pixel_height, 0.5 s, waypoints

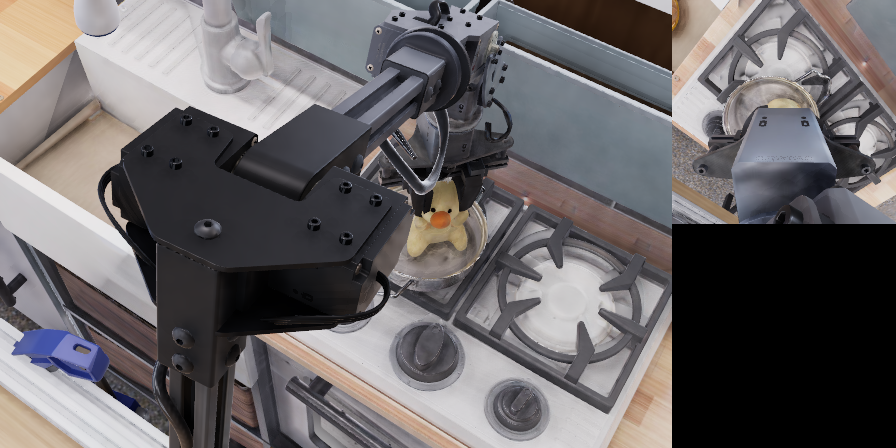R 81 525 385, 1 100 0, 98 -1 20, 26. Camera 602, 0 83 56, 100 0 0

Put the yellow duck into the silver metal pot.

R439196076500500500525
